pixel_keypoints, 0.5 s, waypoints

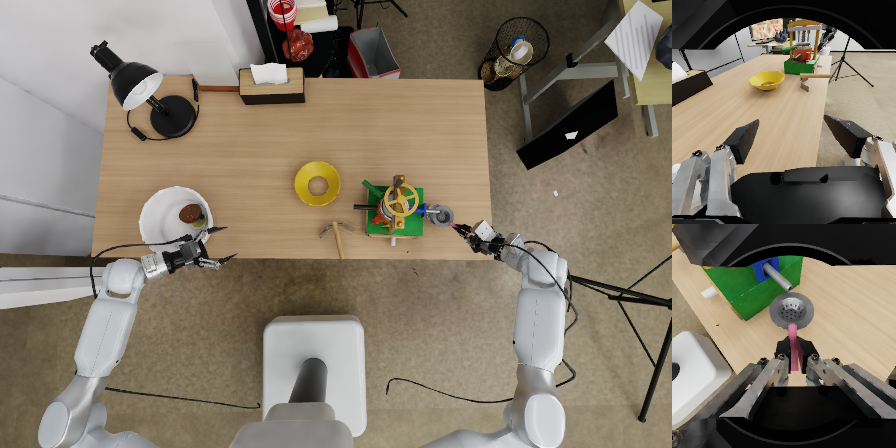R 395 10 1074, -49 -35 80, 68 -72 10, 12. L -323 52 1010, 85 -32 41, 39 91 -12, 89. Camera 1127, 0 -13 -99

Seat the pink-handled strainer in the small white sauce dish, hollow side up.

R645521504612503504616496503 L356546500403552500389499501
